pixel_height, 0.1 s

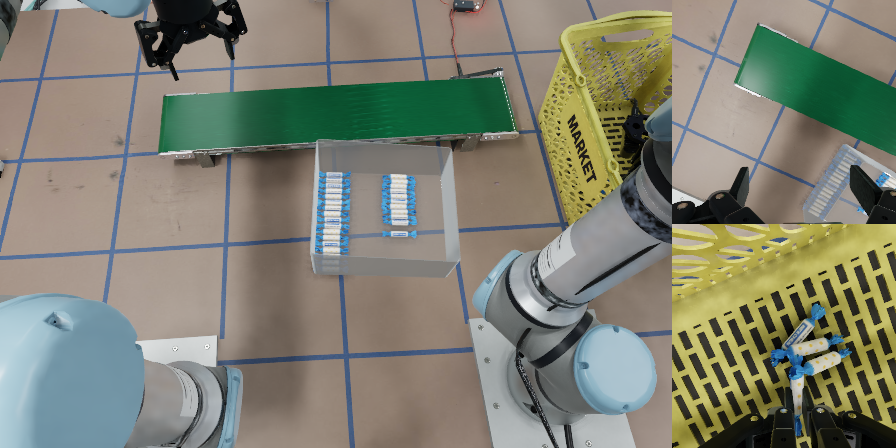R 616 862 460, 0 100 0, 31 0 95, 12. L -210 554 503, -5 100 -2, 88 5 48, 89. Camera 897, -1 92 39, 100 1 0

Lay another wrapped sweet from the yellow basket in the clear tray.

R627183036500500500488 L204067342500500500501
